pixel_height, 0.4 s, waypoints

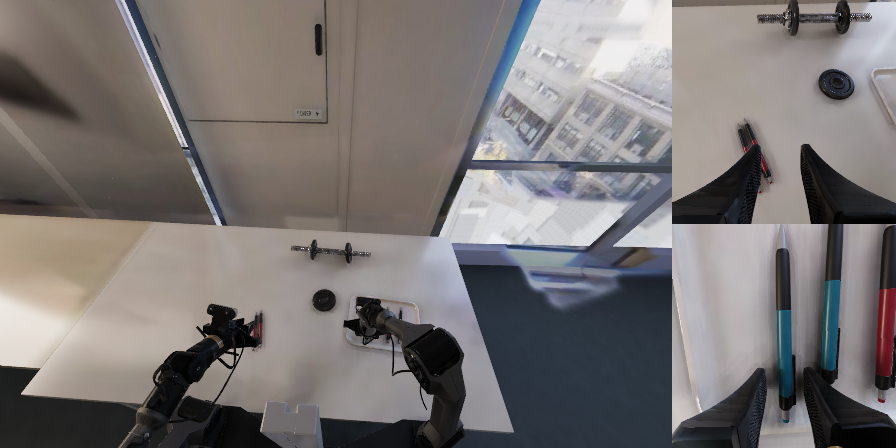R 119 932 381, 5 99 14, 99 -2 -16, 29. L -255 748 330, 26 67 70, 96 -8 -27, 30. Camera 952, 1 71 71, 100 -1 0

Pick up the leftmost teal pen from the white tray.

R367334016500501500483 L246324204500500500499
